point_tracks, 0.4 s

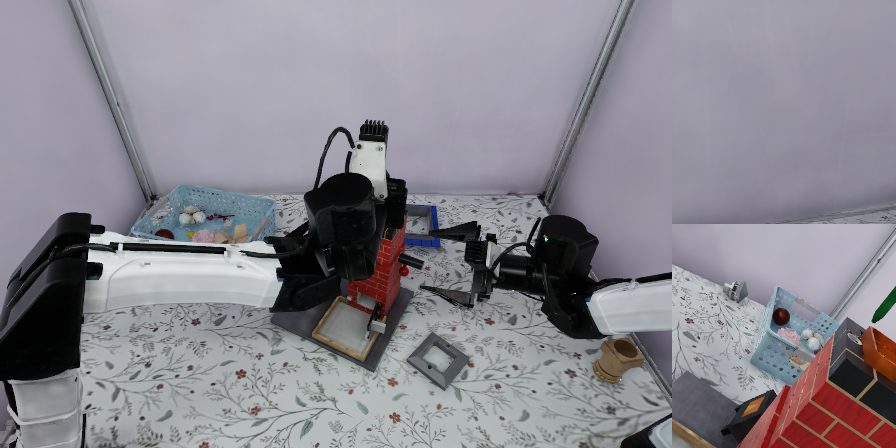R 162 61 651, -95 -13 27, 21 -94 27, 91. L 63 -84 594, 24 -70 68, 97 15 -20, 5. Camera 678, -1 -77 -64
0: (511.6, 273.1, 0.618)
1: (428.9, 294.2, 0.636)
2: (438.3, 229.3, 0.666)
10: (362.3, 223.8, 0.513)
11: (386.2, 169.4, 0.592)
12: (369.8, 167.4, 0.596)

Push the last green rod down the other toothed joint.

0: (511.6, 272.9, 0.618)
1: (428.9, 294.3, 0.636)
2: (438.4, 229.1, 0.666)
10: (362.1, 229.5, 0.519)
11: (384.1, 175.5, 0.599)
12: (371.2, 173.7, 0.603)
